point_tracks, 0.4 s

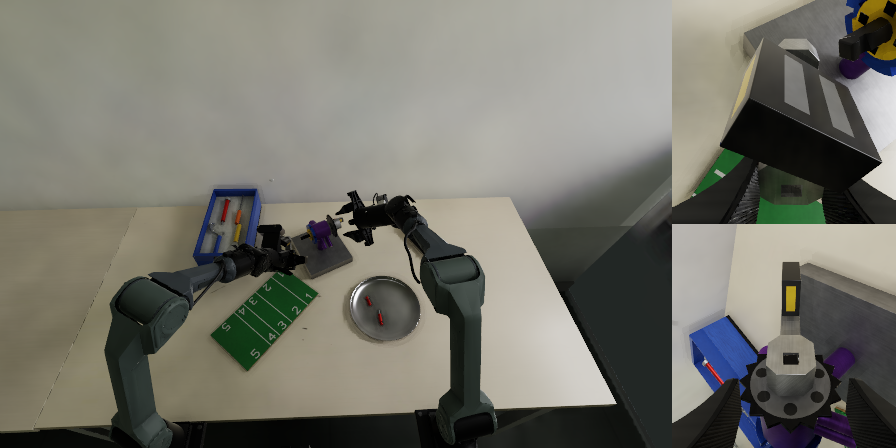R 25 -3 992, -62 11 78, 34 93 13, 60. L -136 103 966, 26 10 96, 97 -3 -25, 32. Camera 895, 0 -64 -77
0: (372.6, 217.9, 0.898)
1: (339.7, 210.5, 0.986)
2: (348.8, 235.6, 0.997)
10: (270.6, 259.6, 0.850)
11: (297.4, 259.4, 0.959)
12: (280.8, 259.5, 0.972)

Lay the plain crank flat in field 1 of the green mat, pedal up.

0: (373.7, 217.1, 0.901)
1: (340.7, 209.6, 0.988)
2: (349.5, 234.8, 0.999)
10: (274.6, 257.2, 0.853)
11: (293.8, 265.3, 0.963)
12: (287.4, 267.3, 0.966)
